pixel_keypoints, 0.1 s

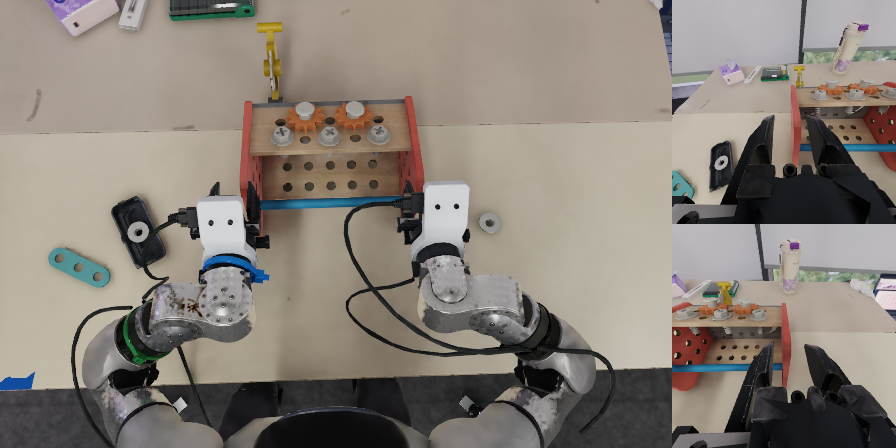R 113 -47 698, -4 -76 65, 100 -3 2, 35. L -128 -43 686, -7 -82 57, 100 -4 6, 35. Camera 847, 1 -26 -97

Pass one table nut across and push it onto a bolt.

R605565489567442477613442481 L393593485431465479384464488
